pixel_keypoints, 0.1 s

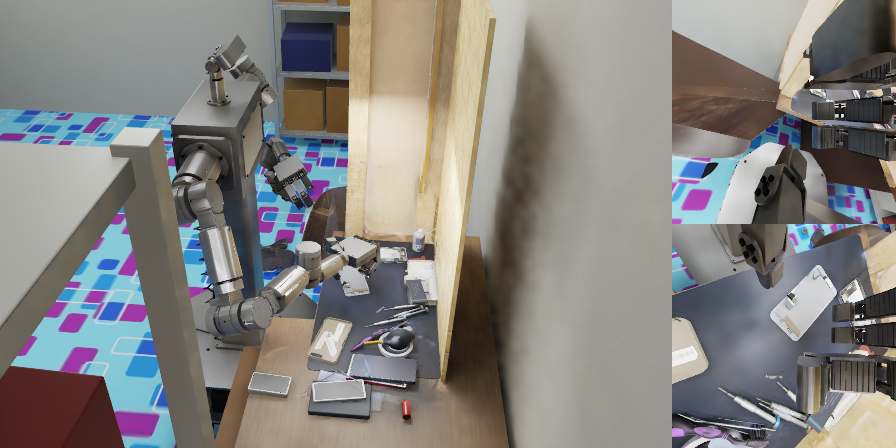R 49 142 1931, -12 72 68, -92 18 -35, 78, tips -60 -49 147, -82 -138 145, -58 -158 143, -6 -90 64. L -126 -71 2193, 22 83 52, 64 28 -72, 21, tips -57 92 118, -57 116 114, -34 141 123, -11 105 31. Camera 1291, 0 -83 -56

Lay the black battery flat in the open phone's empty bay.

R523527499536565497502574500t500500500i500501500m500501500r500500500 L455424500468473498459466502t500500500i500499500m500500500r500500499
